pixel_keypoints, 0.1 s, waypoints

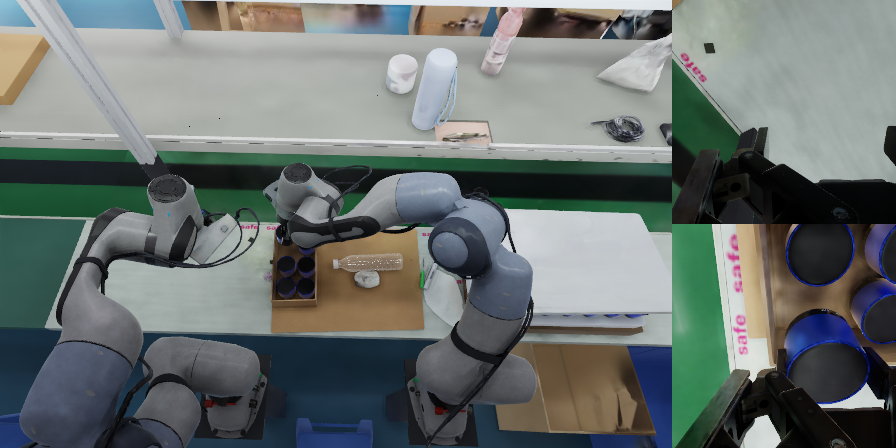R -166 31 1214, -20 46 86, 3 88 -47, 60. L -389 58 1027, -18 37 91, -52 75 -41, 88. Camera 1218, 1 -47 -88

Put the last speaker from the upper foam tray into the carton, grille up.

R453493515450510506450527521 L352508500349552502373510498
